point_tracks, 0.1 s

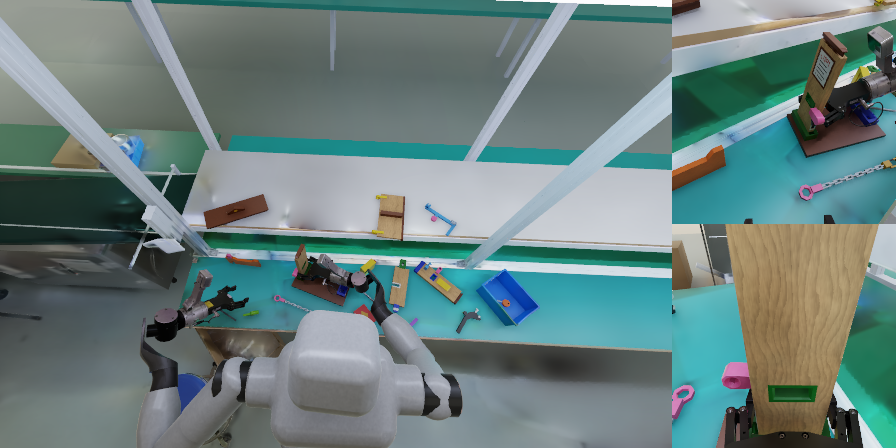R -136 180 1182, -90 -18 39, 36 -81 46, 64. L -357 259 1031, 57 -15 81, 76 46 -45, 69. Camera 1196, 2 -49 -87
0: (329.2, 274.0, 1.135)
1: (299.5, 275.8, 1.163)
2: (307.8, 258.3, 1.202)
10: (208.1, 307.5, 0.934)
11: (246.2, 301.8, 1.011)
12: (231.5, 287.8, 1.051)

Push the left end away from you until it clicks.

0: (329.6, 273.5, 1.135)
1: (301.8, 271.3, 1.172)
2: (306.6, 261.3, 1.194)
10: (208.2, 307.6, 0.934)
11: (246.3, 301.8, 1.011)
12: (231.5, 287.8, 1.051)
